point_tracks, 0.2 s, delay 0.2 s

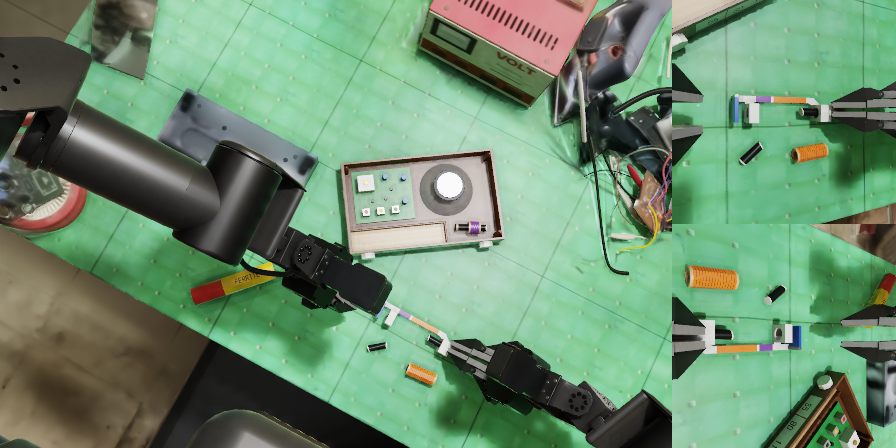R 180 183 1008, -62 -22 75, 48 -87 14, 5. L 19 98 993, 44 38 81, -48 87 -15, 18. Camera 1059, 0 -16 -99
0: (531.4, 385.3, 0.918)
1: (457.8, 360.2, 1.007)
2: (465.7, 344.6, 1.010)
10: (309.6, 265.4, 0.896)
11: (343.3, 305.8, 0.990)
12: (356.2, 282.1, 0.996)

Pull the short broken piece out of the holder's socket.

0: (531.0, 385.0, 0.918)
1: (458.1, 358.4, 1.007)
2: (464.4, 345.9, 1.009)
10: (365.3, 295.8, 0.897)
11: (392.6, 334.5, 0.992)
12: (406.7, 307.4, 0.998)
